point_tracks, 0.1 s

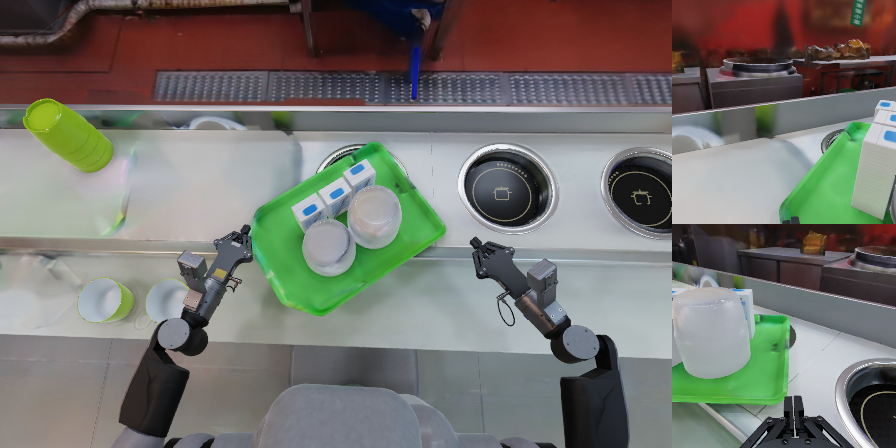R 293 39 834, -55 -71 44, 82 -55 14, 0. L -202 11 892, 37 -81 46, 93 34 -16, 0. Camera 1007, -4 -31 -95
0: (518.3, 286.5, 0.782)
1: (471.5, 245.1, 0.833)
2: (478.8, 239.8, 0.836)
10: (219.1, 275.2, 0.836)
11: (250.1, 230.6, 0.890)
12: (242.2, 227.6, 0.893)

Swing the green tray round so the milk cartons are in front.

0: (505.9, 271.4, 0.790)
1: (455.6, 238.7, 0.852)
2: (462.1, 232.6, 0.855)
10: (221.8, 258.1, 0.822)
11: (259.0, 222.2, 0.891)
12: (251.6, 218.1, 0.895)
